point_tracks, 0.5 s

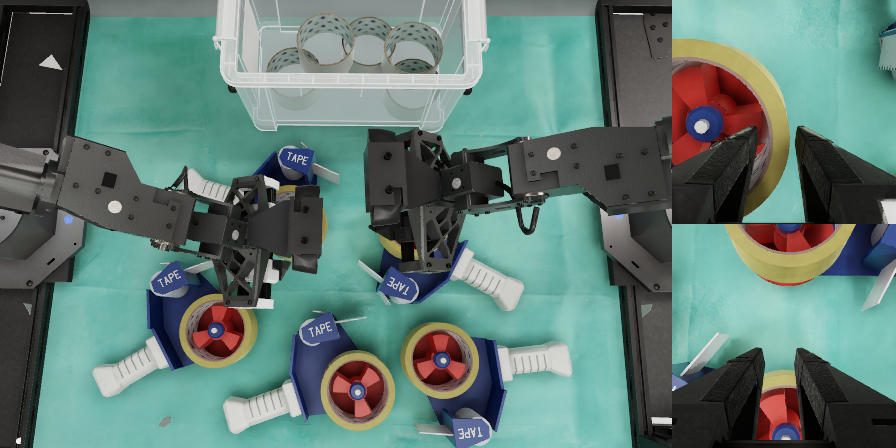R 48 -10 573, -58 17 80, -3 -98 19, 13. L -66 37 615, 42 20 89, -2 98 -21, 20. Camera 687, -1 -19 -98
0: (452.0, 194.1, 0.477)
1: (376.1, 229.4, 0.570)
2: (374.9, 202.9, 0.576)
10: (228.9, 235.8, 0.509)
11: (285.0, 267.8, 0.611)
12: (286.4, 237.4, 0.620)

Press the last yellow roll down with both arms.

0: (398.6, 190.1, 0.470)
1: (330.9, 225.8, 0.563)
2: (330.3, 199.9, 0.569)
10: (176.8, 194.1, 0.460)
11: (254.3, 231.7, 0.559)
12: (256.3, 205.3, 0.565)
